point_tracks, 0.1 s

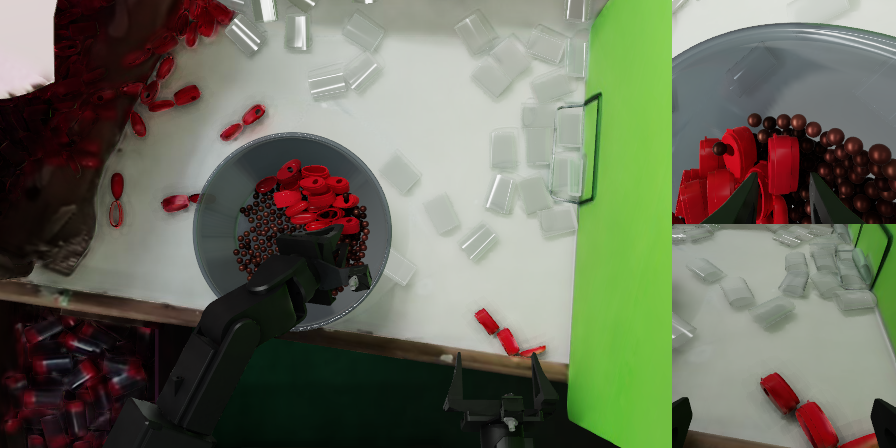R 222 190 1211, 1 -90 43, 100 0 -2, 100. L 3 20 1235, 52 -49 70, 24 87 43, 28. Camera 1298, 0 -6 -100
0: (503.0, 449.6, 1.159)
1: (453.2, 361.4, 1.212)
2: (540.2, 361.7, 1.210)
10: (290.7, 284.2, 1.151)
11: (342.2, 253.0, 1.245)
12: (334.2, 223.6, 1.224)

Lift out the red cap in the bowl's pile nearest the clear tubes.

0: (502.8, 449.2, 1.157)
1: (453.1, 361.0, 1.210)
2: (540.0, 361.3, 1.208)
10: (290.7, 284.1, 1.151)
11: (342.2, 252.8, 1.245)
12: (334.3, 223.6, 1.224)
